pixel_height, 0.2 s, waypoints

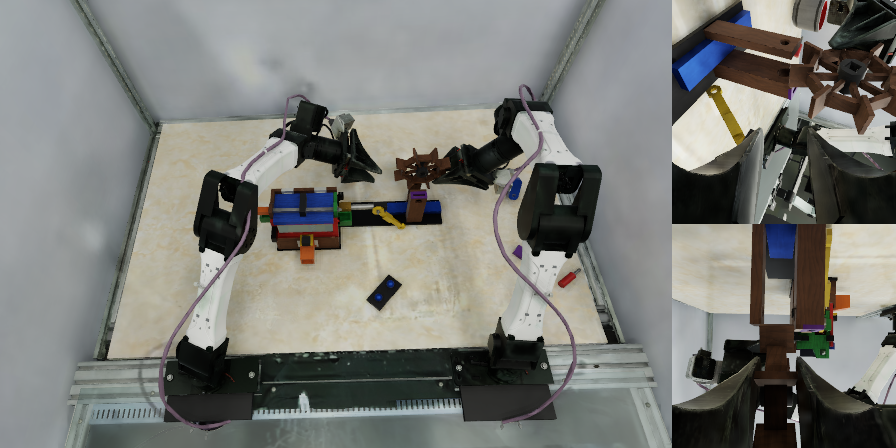R 208 815 605, -62 78 1, 0 1 -100, 28. L 54 818 621, 92 38 0, 38 -92 3, 32. Camera 963, -3 86 51, 100 4 0

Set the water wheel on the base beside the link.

R439178142500499500472 L373173145500500500499
